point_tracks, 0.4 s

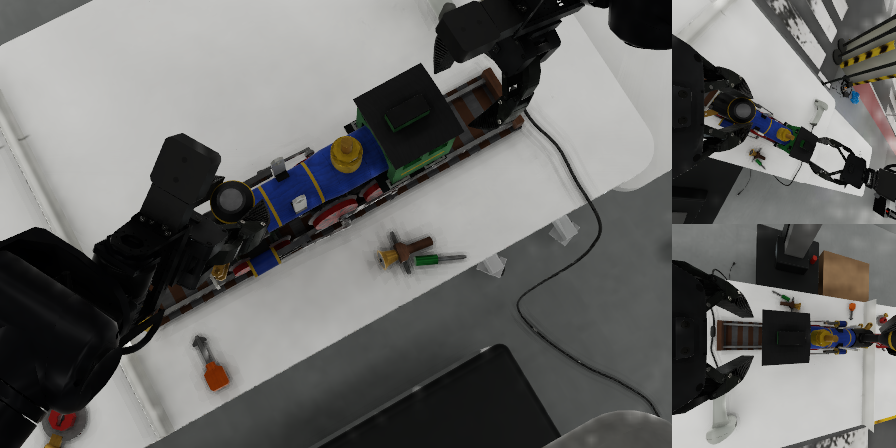R 150 -155 1016, -31 36 88, -51 -85 17, 76. L -111 -28 925, 29 -32 90, 86 49 -11, 49. Camera 1101, 0 -21 -98
0: (505.5, 43.2, 0.910)
1: (478.8, 129.4, 1.007)
2: (437.4, 65.6, 1.024)
10: (188.1, 234.7, 0.817)
11: (263.2, 214.4, 0.922)
12: (210.8, 184.1, 0.929)

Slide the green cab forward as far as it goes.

0: (490.0, 59.7, 0.951)
1: (464.6, 141.9, 1.048)
2: (425.3, 80.0, 1.064)
10: (188.0, 234.6, 0.817)
11: (246.6, 204.8, 0.924)
12: (227.1, 193.6, 0.927)
